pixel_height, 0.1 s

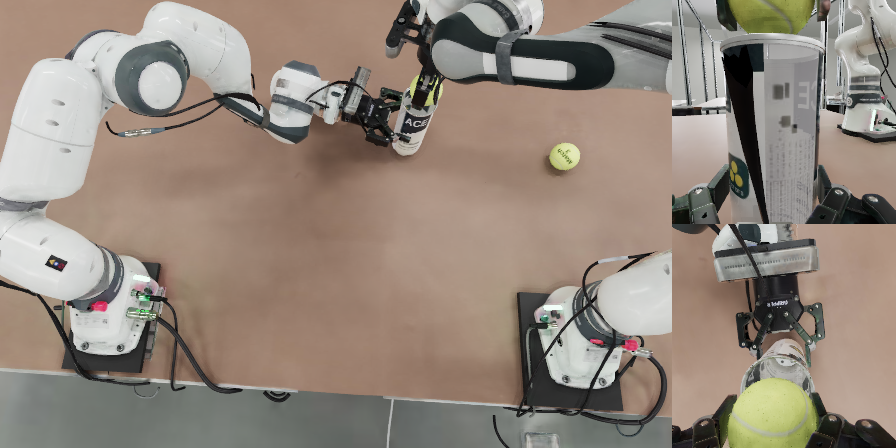R 198 833 566, -2 100 -3, 37 4 93, 66. L 200 969 567, 95 1 -30, -30 -1 -95, 75. Camera 1071, 1 95 31, 100 -1 0

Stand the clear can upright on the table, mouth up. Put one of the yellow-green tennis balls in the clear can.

R421094227504502498461 L413126098501501500511
